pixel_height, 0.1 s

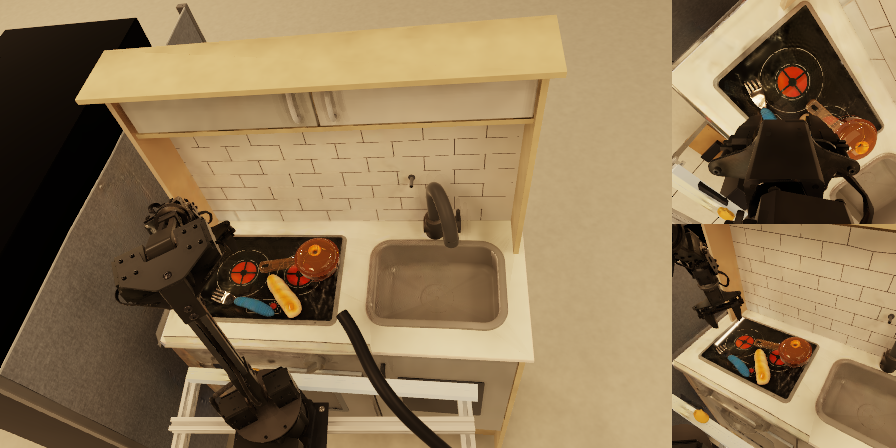R -336 730 501, 2 99 14, 72 -11 69, 48. Camera 856, -14 79 59, 98 18 0

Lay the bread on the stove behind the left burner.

R255265097490515502499
